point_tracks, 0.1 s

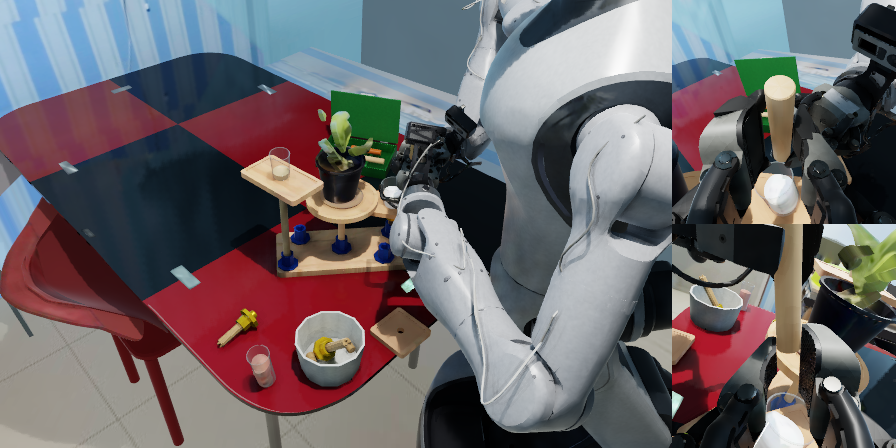R 150 -127 1150, -65 34 -68, -65 -71 27, 15. L 157 -152 1094, 3 -72 69, 99 14 9, 15. Camera 851, 0 -78 -63
0: (438.3, 148.8, 1.231)
1: (413.5, 168.7, 1.145)
2: (402.2, 157.4, 1.155)
10: (419.0, 188.4, 1.011)
11: (423.4, 148.8, 1.095)
12: (406.2, 146.2, 1.092)

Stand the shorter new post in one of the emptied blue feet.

0: (438.2, 148.9, 1.231)
1: (416.4, 171.5, 1.143)
2: (399.4, 154.6, 1.157)
10: (419.1, 188.4, 1.011)
11: (419.7, 148.2, 1.095)
12: (409.9, 146.8, 1.093)
